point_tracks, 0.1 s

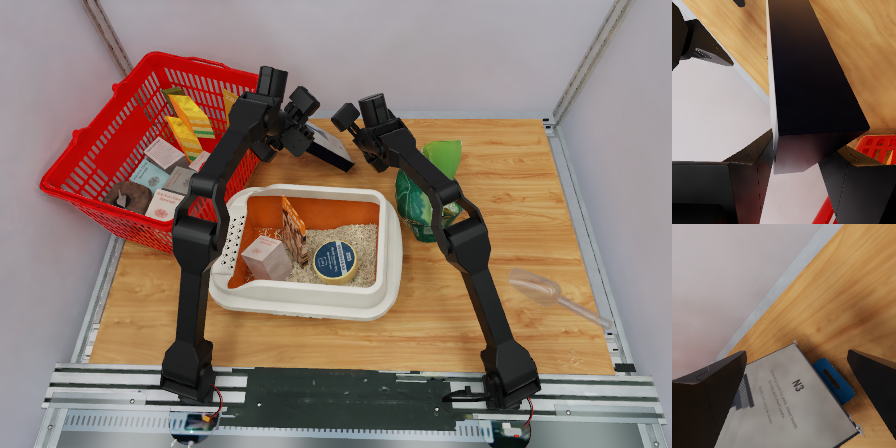R 45 -225 1132, -33 -25 91, 65 64 41, 85. L -101 -232 1062, 26 -11 96, -68 68 26, 29. Camera 945, -2 -50 -86
0: (372.3, 140.8, 1.023)
1: (340.3, 122.2, 1.110)
2: (366.1, 151.5, 1.153)
10: (274.9, 122.7, 0.946)
11: (287.8, 135.8, 1.068)
12: (301.1, 120.7, 1.055)

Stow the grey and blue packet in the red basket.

0: (372.2, 141.0, 1.023)
1: (340.1, 122.0, 1.110)
2: (365.9, 151.5, 1.154)
10: (274.8, 121.6, 0.943)
11: (288.4, 133.8, 1.064)
12: (300.8, 120.0, 1.052)
